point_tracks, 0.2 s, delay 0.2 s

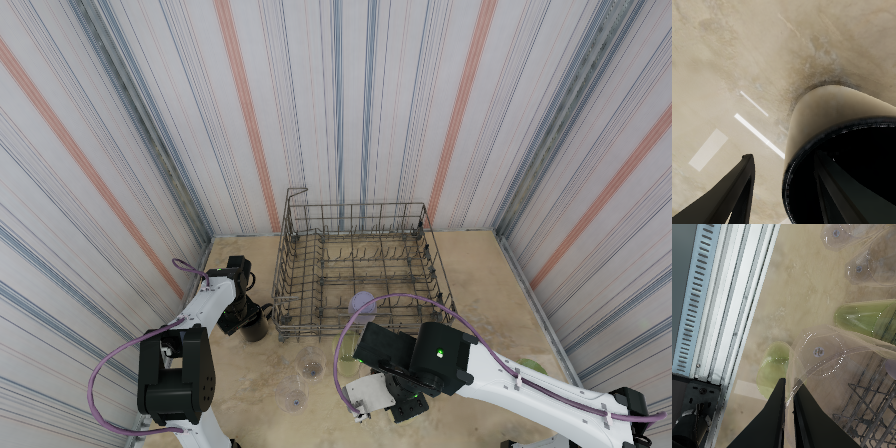R 98 339 594, -17 67 72, -34 -73 60, 7. L -281 292 864, -18 67 72, 70 -43 57, 39. Camera 898, -3 -70 -72
0: (406.3, 378.4, 0.507)
1: (389.0, 404.2, 0.586)
2: (383.0, 389.6, 0.602)
10: (235.0, 306.3, 0.778)
11: (246.6, 319.9, 0.881)
12: (228.3, 332.8, 0.847)

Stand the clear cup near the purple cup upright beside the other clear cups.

0: (366.7, 391.3, 0.535)
1: (353.8, 413.7, 0.613)
2: (349.6, 403.4, 0.625)
10: (235.0, 306.3, 0.778)
11: (246.4, 320.0, 0.881)
12: (228.5, 332.7, 0.847)
